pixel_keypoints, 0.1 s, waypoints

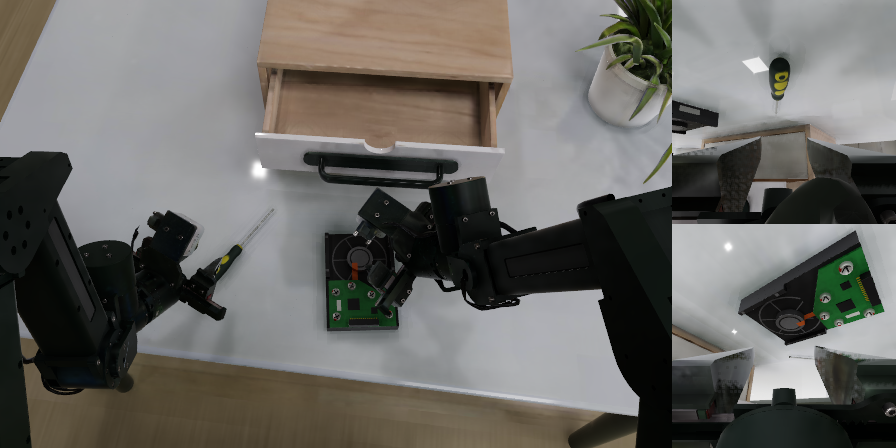R 67 38 796, -48 0 88, -58 75 -32, 58. L -182 46 801, 41 -36 84, -85 -49 20, 40. Camera 817, 1 -44 -90

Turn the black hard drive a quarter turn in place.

R600546518558518515532580514 L311615512355544513386576513
